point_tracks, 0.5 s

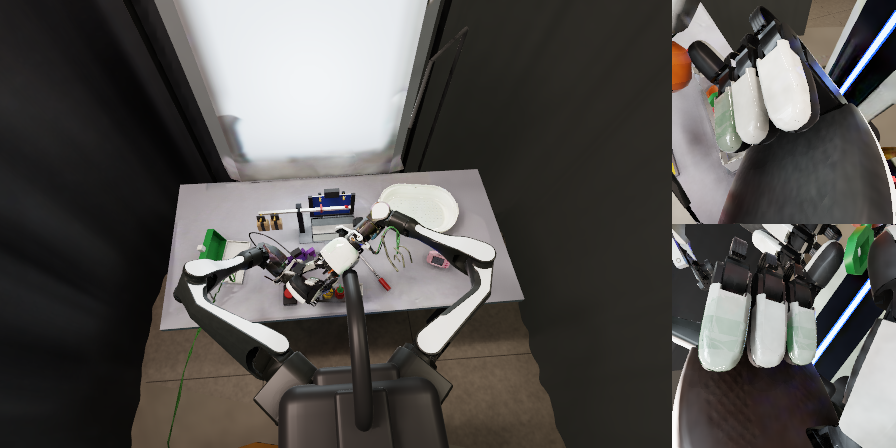R 3 154 1105, 2 77 64, 84 -36 41, 18, tips 33 91 72, 37 50 76, 25 72 2, 41 69 -11, 56 66 -23. L -11 161 1127, 87 -32 38, 34 94 0, 29, tips 29 -101 73, 31 -49 80, 11 -76 7, 25 -76 -5, 40 -76 -18. Camera 1219, 1 -50 -87
0: (336.3, 244.8, 1.028)
1: (332.1, 274.9, 1.097)
2: (342.0, 269.9, 1.113)
3: (0.033, 0.091, 0.072)
4: (0.037, 0.050, 0.076)
5: (0.025, 0.072, 0.002)
6: (0.041, 0.069, -0.011)
7: (0.056, 0.066, -0.023)
10: (299.0, 288.1, 1.081)
11: (335.3, 281.0, 1.127)
12: (330.2, 266.6, 1.127)
13: (0.029, -0.101, 0.073)
14: (0.031, -0.049, 0.080)
15: (0.011, -0.076, 0.007)
16: (0.025, -0.076, -0.005)
17: (0.040, -0.076, -0.018)

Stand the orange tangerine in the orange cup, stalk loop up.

0: (336.3, 246.3, 1.031)
1: (334.6, 275.0, 1.104)
2: (339.8, 272.3, 1.112)
3: (0.033, 0.082, 0.069)
4: (0.037, 0.056, 0.073)
10: (298.9, 288.1, 1.081)
11: (333.7, 276.8, 1.126)
12: (331.6, 271.0, 1.126)
14: (0.031, -0.048, 0.081)
